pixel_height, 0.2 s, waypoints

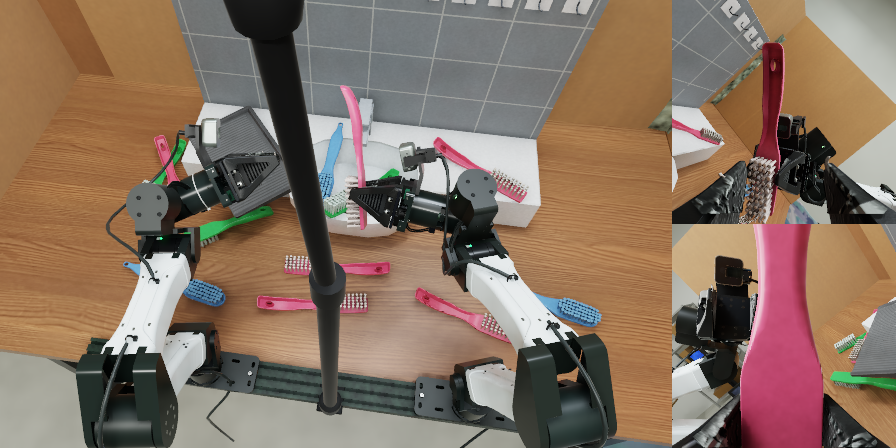R 35 663 456, -96 -3 28, 20 65 74, 35. L -102 598 470, 92 -20 34, 9 -72 -68, 48. Camera 981, 0 86 51, 100 0 0

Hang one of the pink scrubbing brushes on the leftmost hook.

R344200319490488509495 L271161382500500500501
